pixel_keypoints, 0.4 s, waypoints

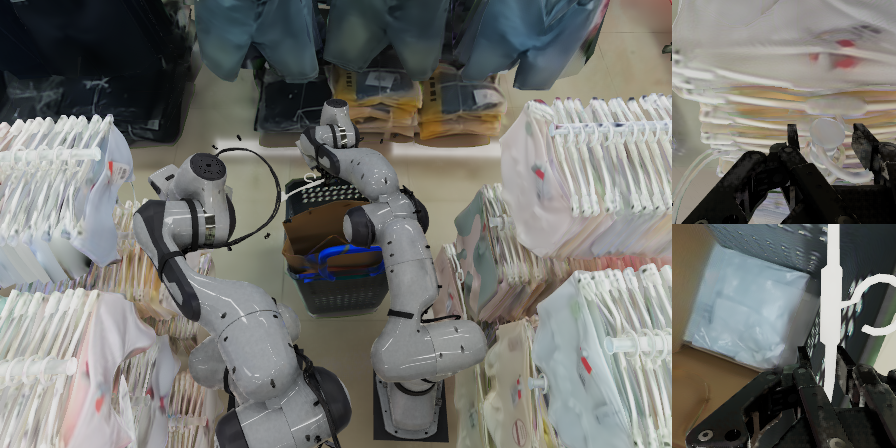R -39 -156 1719, -13 64 76, -43 -73 54, 24. L -412 25 1145, -51 39 77, 3 90 -44, 47. Camera 1983, -1 -48 -88

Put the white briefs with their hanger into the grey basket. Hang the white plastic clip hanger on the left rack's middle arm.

R493397494491437498488431491 L349485500335526505338505494
